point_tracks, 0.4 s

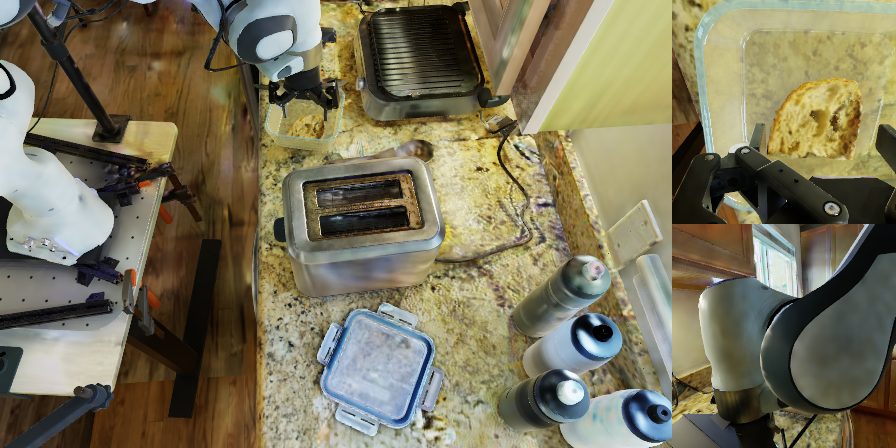R -67 -240 1066, 1 50 86, 99 10 -7, 88. Camera 883, -1 -46 -89
0: (302.0, 75.9, 0.962)
1: (282.3, 115.3, 1.070)
2: (329.8, 119.2, 1.062)

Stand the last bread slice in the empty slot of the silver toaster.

0: (303.0, 83.4, 0.974)
1: (283.6, 121.1, 1.083)
2: (330.3, 126.2, 1.073)
